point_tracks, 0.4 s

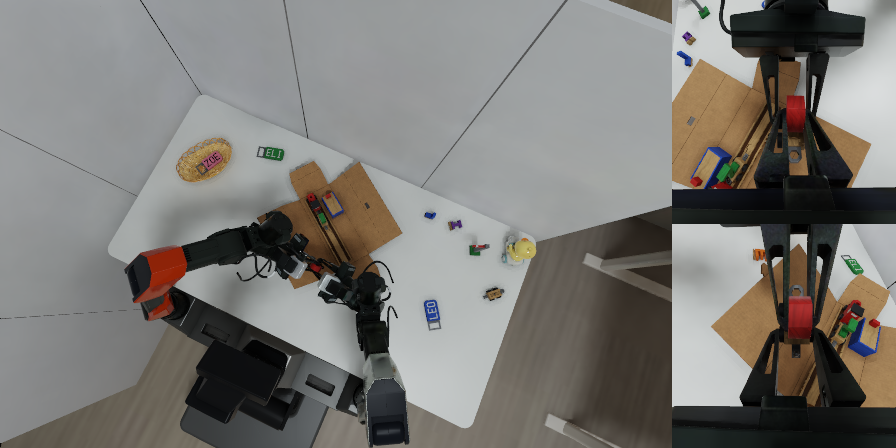R -45 115 969, -73 -48 49, 52 -85 -7, 29. L -57 110 946, 74 39 55, -51 86 8, 13. Camera 1103, 0 -20 -98
0: (352.7, 292.5, 0.911)
1: (314.5, 274.4, 0.971)
2: (323.9, 259.0, 0.967)
10: (276.4, 249.8, 0.880)
11: (311.2, 271.3, 0.947)
12: (317.6, 260.6, 0.945)

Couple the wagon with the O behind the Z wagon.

0: (351.6, 292.9, 0.907)
1: (313.8, 273.3, 0.965)
2: (321.0, 261.1, 0.962)
10: (278.6, 250.2, 0.884)
11: (311.8, 273.6, 0.952)
12: (320.4, 259.6, 0.948)
